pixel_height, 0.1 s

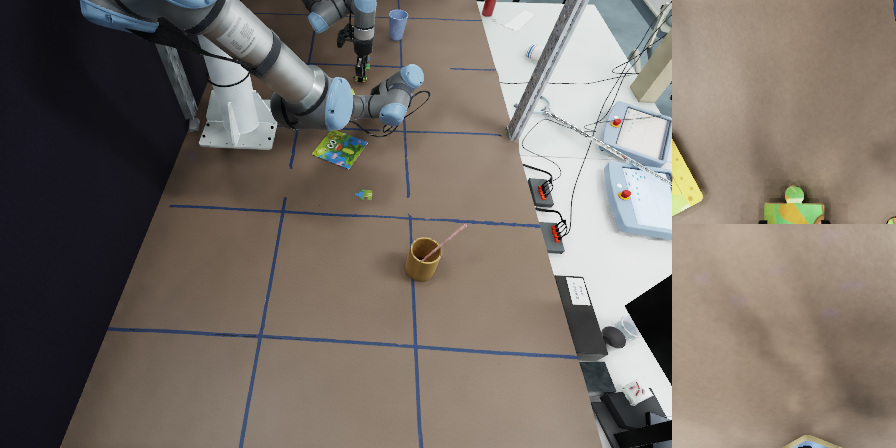R 91 985 1223, -50 75 43, -65 0 -76, 0. L 100 983 1419, 0 100 0, 27 0 96, 39. Camera 1004, 0 82 57, 100 0 0

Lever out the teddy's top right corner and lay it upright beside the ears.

R361109015499500500501 L365071020500476500461
